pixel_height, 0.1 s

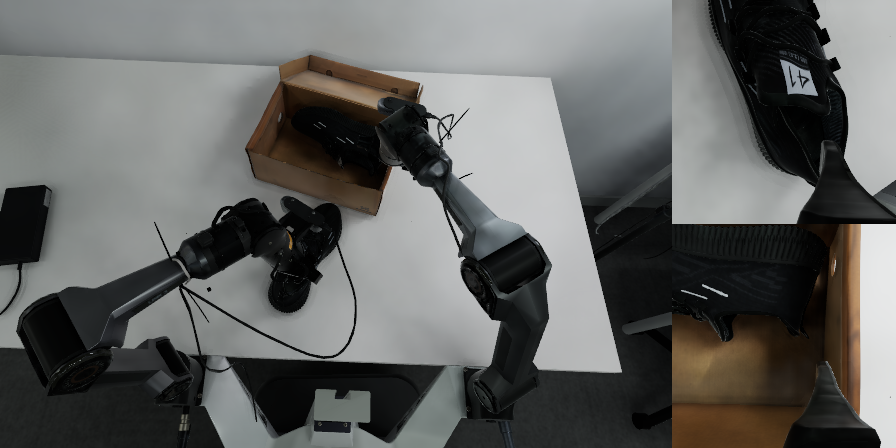R 131 718 476, 9 92 38, 95 3 -30, 43. L -60 730 240, 19 98 6, 79 -11 -61, 37. Camera 882, 2 91 41, 100 -2 0

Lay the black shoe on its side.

R393158168502501500499 L302269148495501502499
